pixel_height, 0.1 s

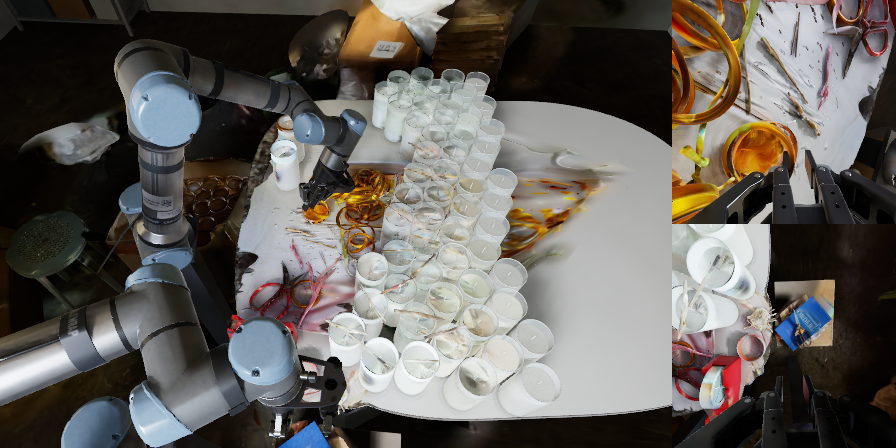R -84 778 153, 0 100 0, -10 0 -100, 26. L -84 983 751, -43 87 -26, -74 -50 -44, 22. Camera 1040, 0 82 57, 100 0 0

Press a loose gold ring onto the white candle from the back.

R289402262500500500501 L306207058500500500494
